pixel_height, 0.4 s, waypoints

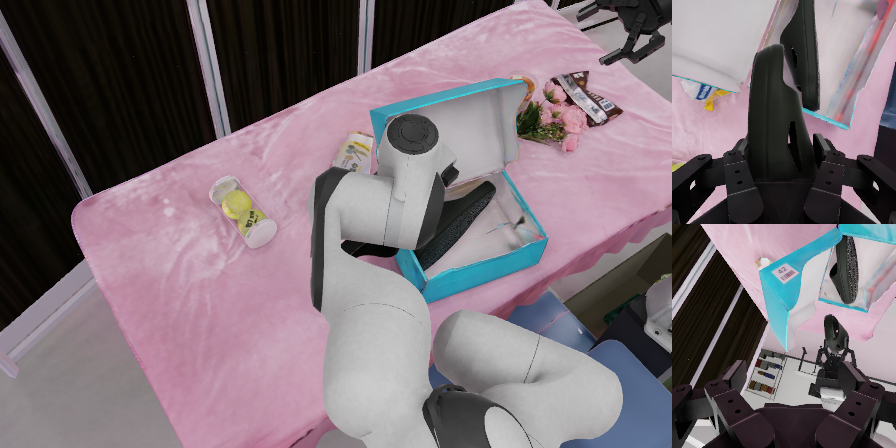R 449 793 913, -84 53 -15, 34 29 -89, 85. L 112 987 664, 3 97 24, 68 15 -72, 53. Camera 1213, 0 84 55, 100 0 0

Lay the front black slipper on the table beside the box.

R592039420500500500501 L357256206504507499460
